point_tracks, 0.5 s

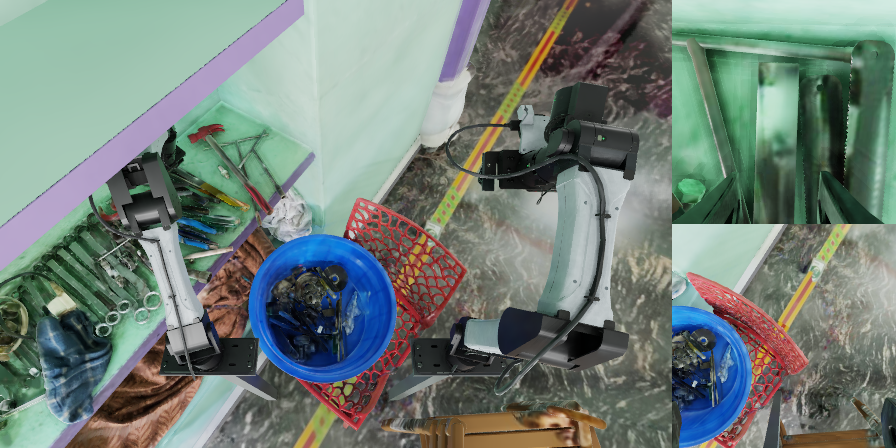R 326 -88 698, -1 2 100, 100 2 1, 98. L -484 -142 1029, -40 37 84, 47 -69 54, 39. Camera 868, 1 -49 -87
0: (544.5, 166.4, 0.578)
1: (476.9, 176.8, 0.697)
2: (539.0, 178.0, 0.699)
10: (163.1, 149.9, 0.929)
11: (170.3, 166.8, 1.045)
12: (154.9, 179.9, 1.013)

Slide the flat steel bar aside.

0: (544.5, 166.5, 0.578)
1: (476.9, 176.8, 0.697)
2: (539.0, 178.0, 0.699)
10: (156.7, 147.7, 0.925)
11: (165.8, 163.5, 1.042)
12: (149.8, 177.1, 1.012)
